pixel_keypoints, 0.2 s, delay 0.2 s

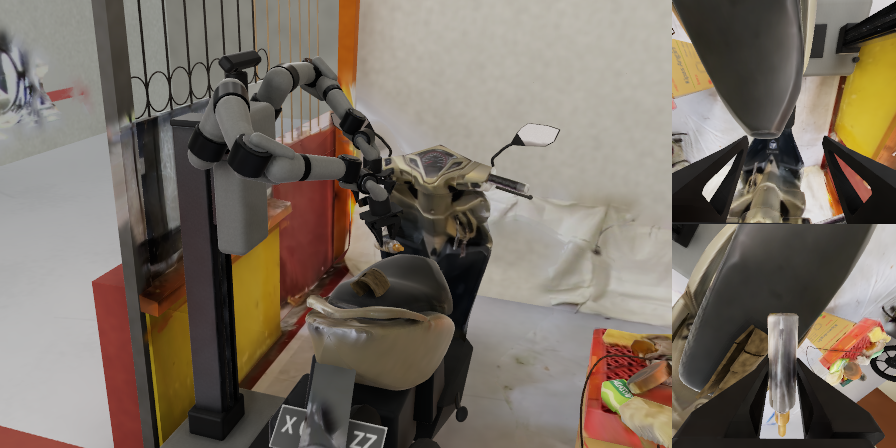R 134 46 1811, 19 88 44, 91 -33 27, 31. L 108 -71 2065, 0 95 33, -93 -12 35, 89. Camera 1093, 0 -94 -34

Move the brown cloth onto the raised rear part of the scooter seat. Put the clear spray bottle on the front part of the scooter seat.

R552467568556524571562521563 L534392552516443551550449552
